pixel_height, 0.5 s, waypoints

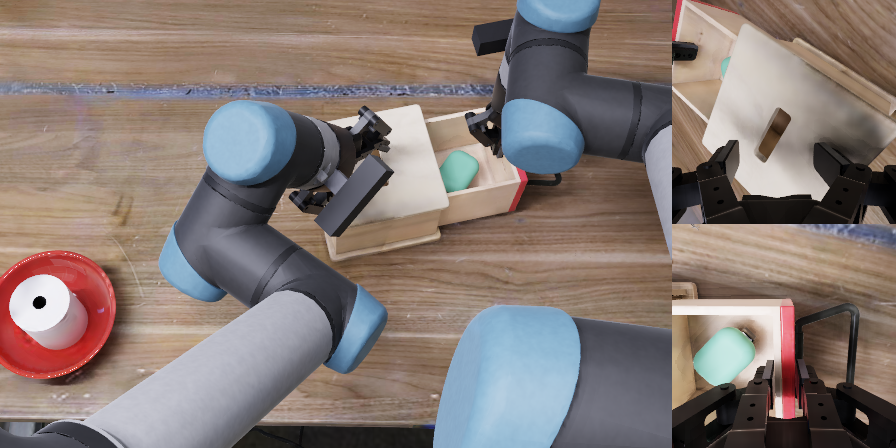R 219 949 523, 1 100 0, 98 -1 21, 16. L 31 908 470, 39 85 35, -62 53 -58, 60. Camera 1046, 0 92 40, 100 0 0

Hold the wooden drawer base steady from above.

R470151095500500501484 L362166138
